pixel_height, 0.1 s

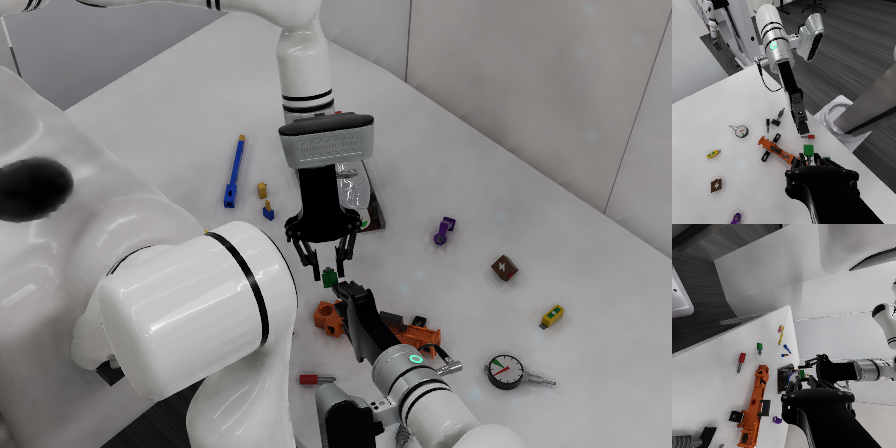R 9 862 639, -37 34 87, -10 -94 33, 23. L -9 875 696, 11 90 -42, -99 5 -13, 17. Camera 1012, 0 75 66, 100 0 0

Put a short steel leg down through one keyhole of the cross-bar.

R336291144500501499499 L328268137500500500483
